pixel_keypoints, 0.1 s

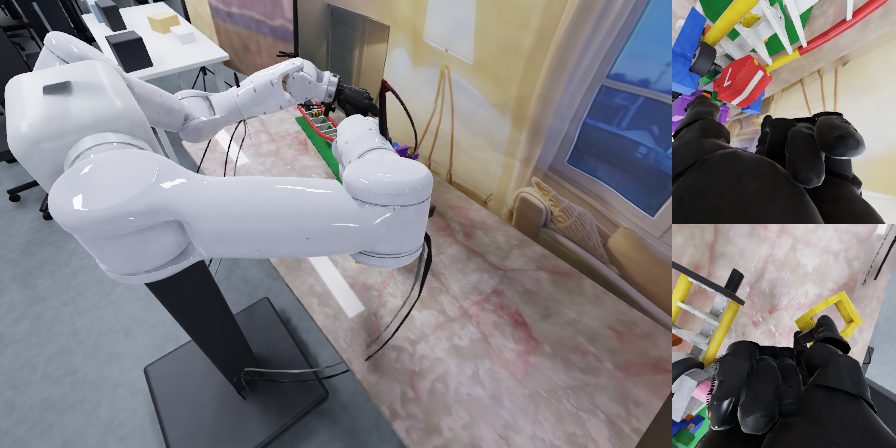R 77 21 799, 16 99 -5, -8 -3 -100, 17, tips -11 -137 177, -11 -167 180, -18 -134 104, -4 -136 98, 14 -135 95. L 97 -286 969, 31 94 13, 90 -33 27, 58, tips -11 115 200, -4 190 189, 1 131 108, 14 131 99, 30 132 94. Camera 773, 0 -66 -75

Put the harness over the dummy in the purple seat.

R512448515524515507525514529t500500500i500500500l500500500 L520302500544355501519365499t500500500i500500500
